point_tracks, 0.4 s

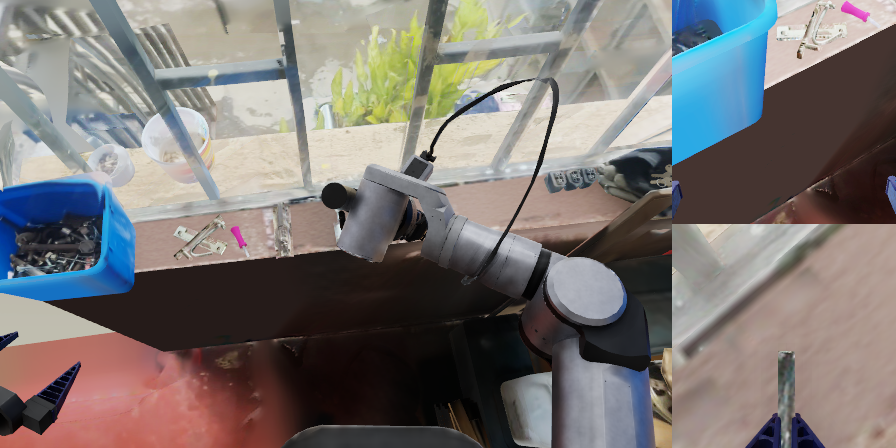R 126 -12 911, 28 -5 96, 83 51 -22, 7. L -403 176 660, 32 -45 83, 92 36 -16, 103. Camera 850, -2 -39 -92
0: (391.6, 220.3, 0.796)
1: (396.4, 214.2, 0.914)
2: (408.8, 221.5, 0.908)
10: (-42.3, 421.7, 0.560)
11: (80.4, 370.4, 0.650)
12: (6.3, 334.4, 0.670)

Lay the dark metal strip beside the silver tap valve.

0: (393.1, 217.4, 0.778)
1: (399.4, 212.5, 0.896)
2: (408.7, 217.9, 0.891)
